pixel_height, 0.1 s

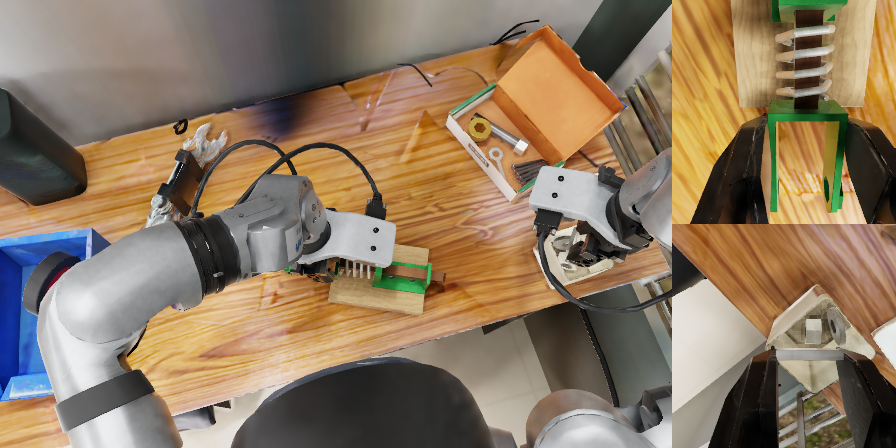R 274 598 173, -7 100 0, 42 3 91, 31. L -7 648 168, 23 97 -4, -16 0 -99, 38. Camera 698, 0 95 31, 100 0 0

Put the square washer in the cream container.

R585240101500502496493 L330260050500500500462
